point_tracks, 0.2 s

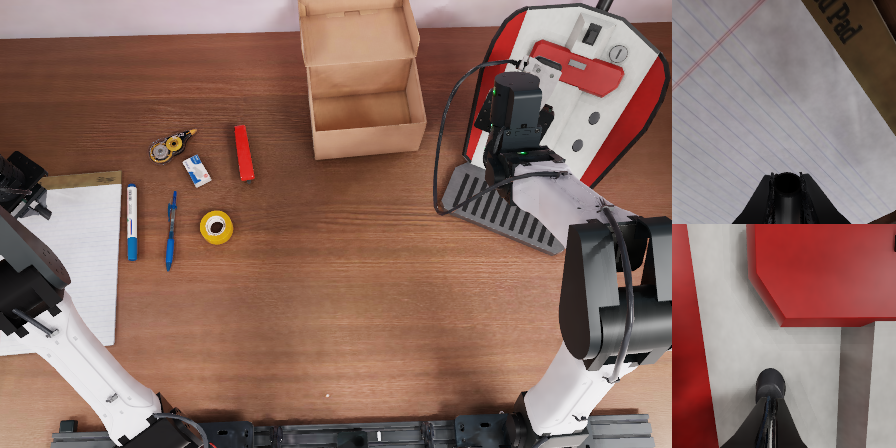R 297 -205 908, 34 -57 75, 91 40 -11, 3. L -495 -28 926, 4 37 93, 56 -78 29, 12. Camera 913, 0 -35 -94
0: (510.6, 130.4, 0.818)
1: (511.5, 95.1, 0.909)
2: (525.1, 100.4, 0.907)
10: (-6.6, 174.3, 0.815)
11: (44.4, 199.6, 0.931)
12: (30.5, 214.7, 0.922)

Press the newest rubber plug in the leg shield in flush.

0: (511.3, 127.2, 0.829)
1: (511.0, 94.0, 0.922)
2: (524.7, 98.9, 0.920)
10: (-6.5, 174.5, 0.815)
11: (43.1, 201.4, 0.930)
12: (32.2, 213.2, 0.923)
